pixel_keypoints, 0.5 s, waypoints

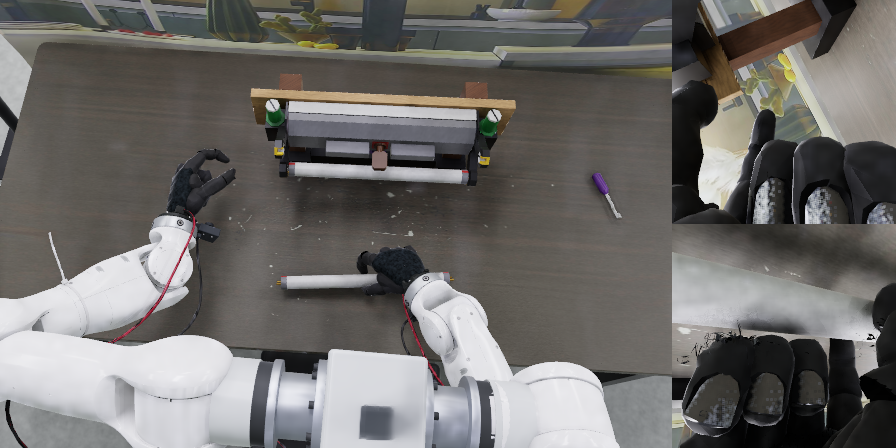R 59 113 1242, -70 40 59, 8 87 -49, 21, tips 7 -139 201, 6 -166 193, 2 -128 109, 15 -127 98, 24 -125 89. L -205 -106 1175, 88 -47 9, -40 -63 67, 33, tips -17 137 193, -9 175 188, -18 123 105, -6 123 92, 0 126 80. Camera 1253, 1 -34 -94

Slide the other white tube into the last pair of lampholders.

R591453363538478373539493382t500499500r500500500 L338460500390405502398430498i500500500r500500500
